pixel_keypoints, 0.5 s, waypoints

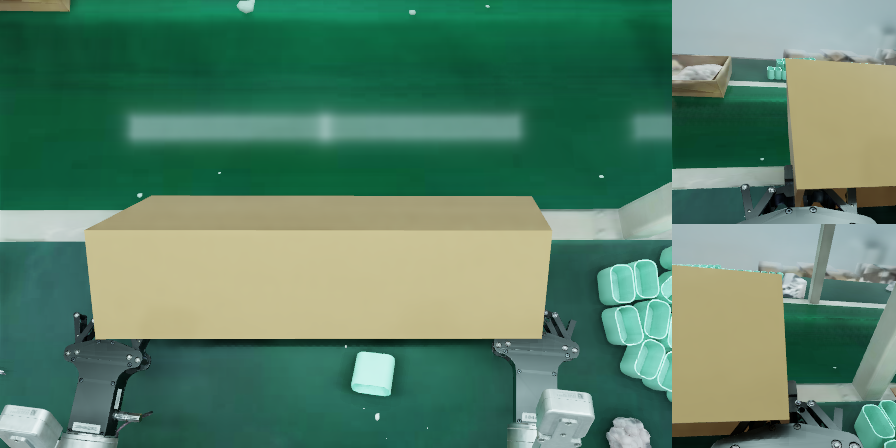R 225 87 723, 9 -94 32, 99 4 -15, 7. L -244 95 716, 10 -94 32, 99 6 -15, 6. Camera 856, 1 -21 -98

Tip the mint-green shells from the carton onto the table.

R691813529688649496706652498 L266825529290662496274658495
